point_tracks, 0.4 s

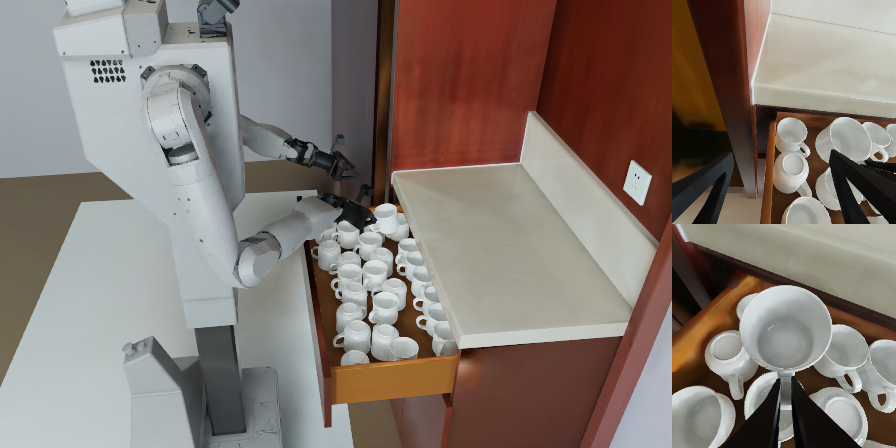R 122 -11 2111, 70 21 68, 56 42 -71, 9. L 60 -181 2178, 91 29 28, 13 44 -89, 80. Base. Camera 1342, 0 -83 -56
0: (347.9, 212.5, 2.029)
1: (370.0, 218.8, 2.121)
2: (375.3, 222.4, 2.101)
10: (321.5, 160.1, 2.144)
11: (355.8, 176.8, 2.133)
12: (351.4, 166.2, 2.222)
base: (0.000, 0.000, 0.000)

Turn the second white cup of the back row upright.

0: (356.8, 214.1, 2.030)
1: (376.1, 224.4, 2.123)
2: (380.2, 226.3, 2.110)
10: (321.5, 160.1, 2.144)
11: (355.8, 176.8, 2.133)
12: (351.4, 166.1, 2.222)
base: (0.000, 0.000, 0.001)
